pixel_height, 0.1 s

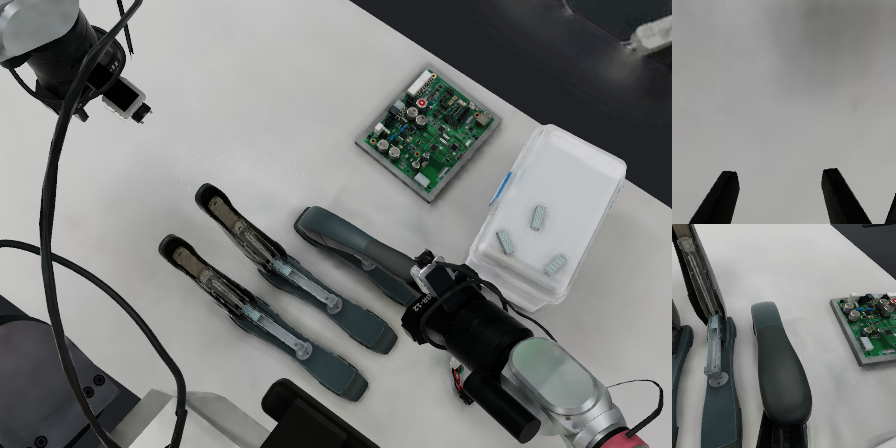R 113 975 182, -54 57 62, 76 1 65, 0. L -335 880 433, 0 100 0, -57 0 -82, 59. Camera 1090, 0 96 27, 100 0 0

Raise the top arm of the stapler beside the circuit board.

R403264162501499500500 L094092210500500500501
